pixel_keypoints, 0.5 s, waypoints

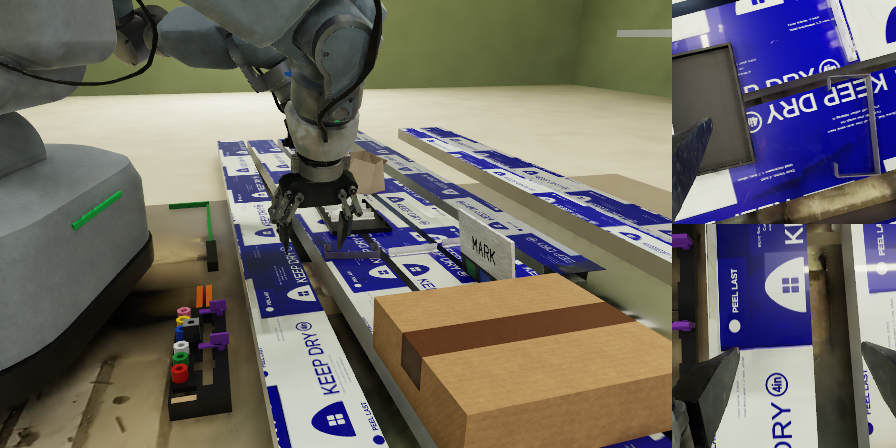R -31 30 689, -9 75 66, 97 -9 23, 69. L 26 -72 948, 51 81 29, 2 32 -95, 101. Camera 448, 0 -94 -34

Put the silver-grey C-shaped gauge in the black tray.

R387484475359579495422570492 L493374417523489427511456434
